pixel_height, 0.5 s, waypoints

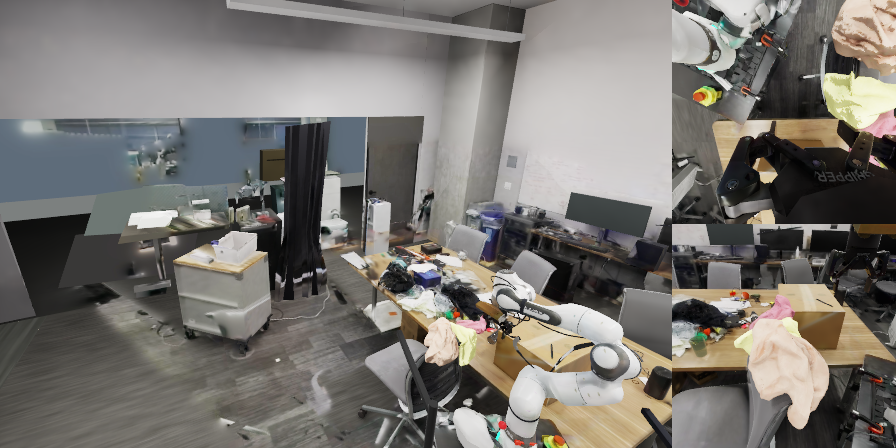R 797 1049 1347, 0 100 -1, -43 1 90, 88. Camera 1526, 0 33 94, 100 0 0

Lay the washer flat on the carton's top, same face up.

done
